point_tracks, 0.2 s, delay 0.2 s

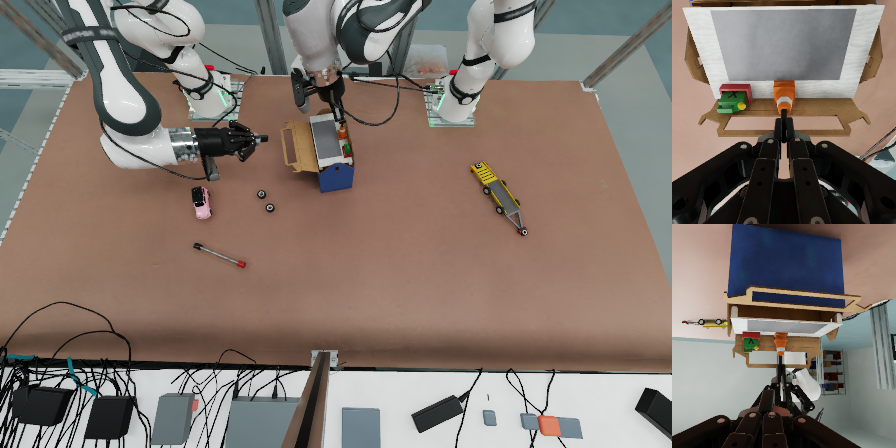R -206 -244 743, 87 -22 45, -37 -89 28, 0. L 17 -325 806, 24 27 93, -18 -93 31, 7. Camera 932, 1 -32 -95
0: (218.9, 142.1, 0.690)
1: (264.8, 141.4, 0.740)
2: (262.7, 135.9, 0.746)
10: (331.6, 90.1, 0.695)
11: (340.8, 115.5, 0.811)
12: (342.4, 122.7, 0.802)

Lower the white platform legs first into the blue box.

0: (219.0, 142.1, 0.690)
1: (264.8, 141.4, 0.740)
2: (262.8, 135.9, 0.746)
10: (334.3, 90.8, 0.699)
11: (343.1, 116.9, 0.814)
12: (344.3, 122.1, 0.808)
